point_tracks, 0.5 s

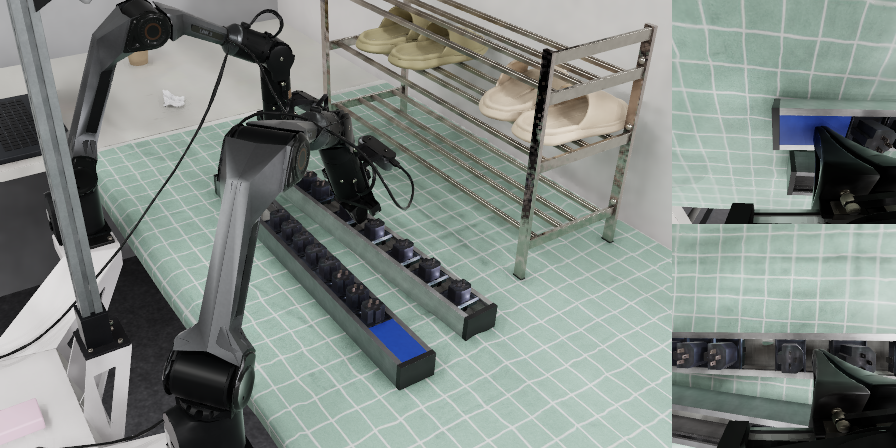R 43 -15 1346, 24 63 74, 59 51 -63, 0. L -112 -134 1533, 1 83 56, 57 45 -68, 0. Camera 777, 0 -84 -54
0: (344.6, 169.4, 1.257)
1: (357.1, 212.7, 1.352)
2: (363.9, 218.4, 1.339)
10: (278.0, 103.6, 1.466)
11: (283.4, 160.0, 1.526)
12: (278.2, 156.1, 1.540)

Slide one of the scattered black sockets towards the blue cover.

0: (326.3, 167.6, 1.297)
1: (343.0, 208.6, 1.391)
2: (349.4, 213.9, 1.379)
10: (275.4, 116.4, 1.477)
11: (276.5, 172.9, 1.533)
12: (271.4, 168.9, 1.546)
